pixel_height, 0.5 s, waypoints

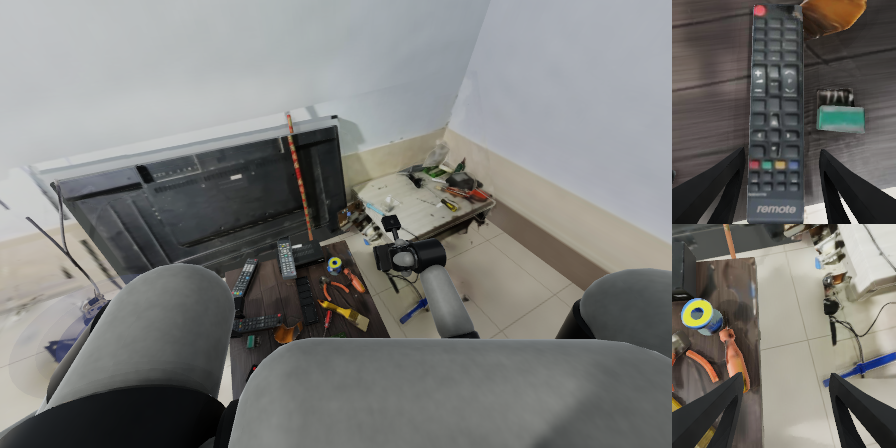R 157 580 439, -14 79 60, 97 0 24, 61. L -287 728 280, 55 83 6, 14 -2 -99, 54. Base. Camera 755, 1 71 70, 100 -1 0

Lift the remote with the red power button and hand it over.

R386255174501500500501 L240327018501500500501 B500500500
